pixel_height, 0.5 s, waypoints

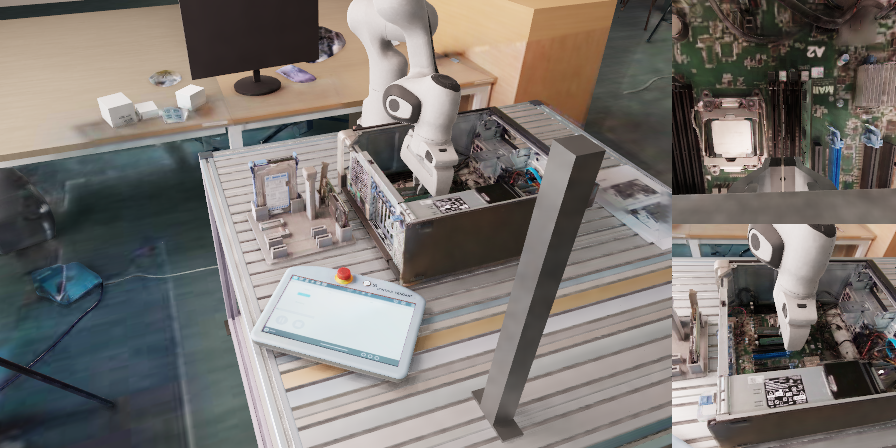R 209 749 1137, -12 99 -2, 32 2 -95, 1. Camera 812, 0 60 80, 100 0 0

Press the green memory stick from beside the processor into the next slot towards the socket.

R422188062501500498499
